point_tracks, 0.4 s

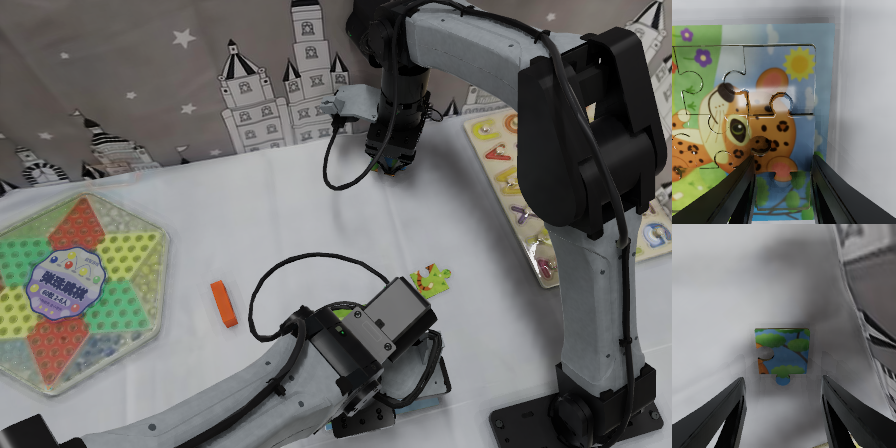R 86 -106 777, 1 45 89, 29 -86 43, 55. L 35 205 638, 18 41 89, 21 87 -44, 40. Camera 684, 0 -44 -90
0: (402.0, 98.6, 0.670)
1: (387.6, 172.7, 0.761)
2: (400.0, 132.5, 0.793)
10: (349.0, 377.7, 0.531)
11: (370.4, 417.8, 0.625)
12: (359.0, 367.8, 0.651)

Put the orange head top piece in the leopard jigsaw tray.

0: (402.0, 98.6, 0.670)
1: (387.4, 172.9, 0.761)
2: (400.1, 132.2, 0.793)
10: (348.6, 377.1, 0.529)
11: (368.2, 412.7, 0.625)
12: (359.2, 372.8, 0.647)
